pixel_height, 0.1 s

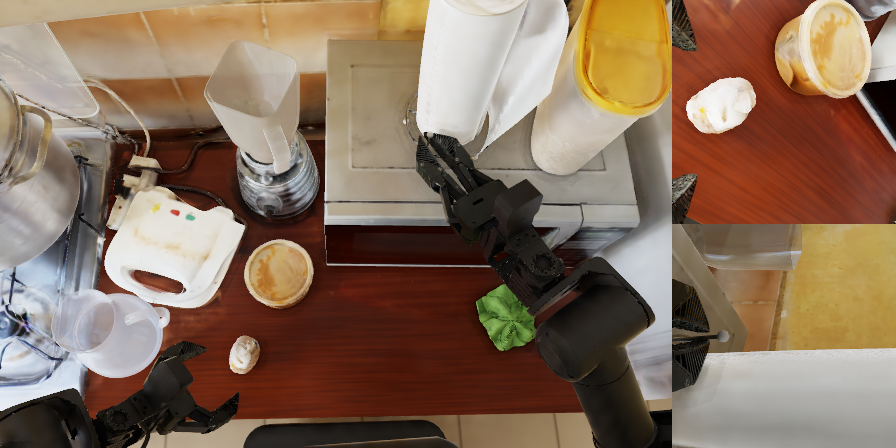R 133 735 385, -49 15 86, 87 -3 50, 8. L -193 1015 80, 52 74 43, 64 0 -77, 94. Camera 1084, 0 94 33, 100 0 0

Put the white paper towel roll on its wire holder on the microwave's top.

R434116347501512500492 L228368069500500500501
